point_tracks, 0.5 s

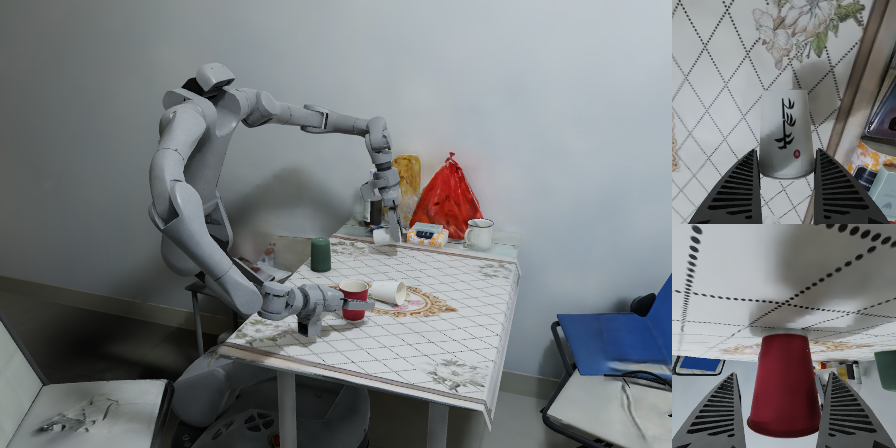R 52 213 1761, 61 7 79, -76 -22 61, 117. L 220 36 2178, 23 94 27, 20 -31 93, 75. Camera 868, 0 -94 -34
0: (328.3, 300.0, 1.666)
1: (373.5, 306.1, 1.719)
2: (336.1, 291.9, 1.802)
10: (391.2, 202.0, 2.147)
11: (399.7, 229.8, 2.222)
12: (396.7, 238.7, 2.135)

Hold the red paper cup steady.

0: (328.0, 300.3, 1.666)
1: (371.1, 306.2, 1.724)
2: (336.8, 293.4, 1.799)
10: (391.2, 202.0, 2.147)
11: (399.7, 230.0, 2.221)
12: (396.8, 238.5, 2.136)
